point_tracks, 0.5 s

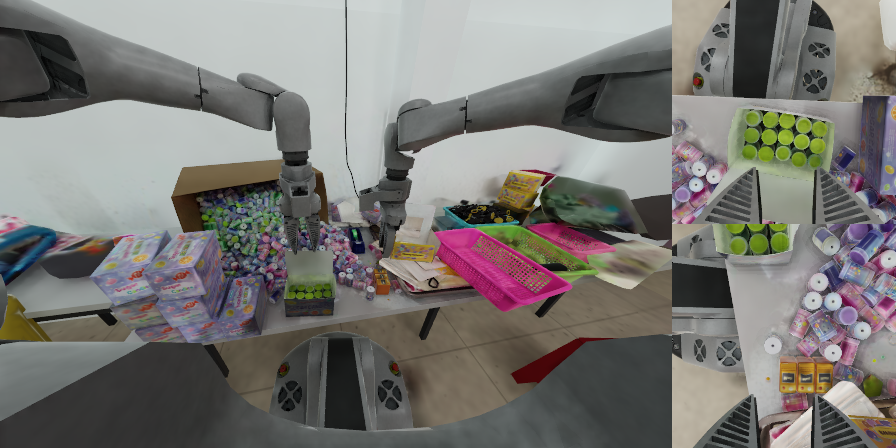R 159 82 623, 0 86 50, -1 -50 86, 45. L -91 68 544, -1 86 50, -98 10 -19, 44. Base. Camera 603, 0 -86 -50
0: (389.3, 216.8, 0.562)
1: (386.4, 255.1, 0.595)
2: (381.9, 243.0, 0.651)
10: (301.0, 210.3, 0.484)
11: (293.2, 249.0, 0.538)
12: (315.7, 246.2, 0.550)
base: (0.000, 0.000, 0.000)

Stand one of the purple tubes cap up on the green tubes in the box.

0: (389.2, 216.8, 0.562)
1: (386.4, 255.1, 0.595)
2: (381.9, 243.0, 0.651)
10: (301.0, 210.3, 0.484)
11: (293.3, 249.0, 0.538)
12: (315.7, 246.2, 0.550)
base: (0.025, 0.003, -0.007)
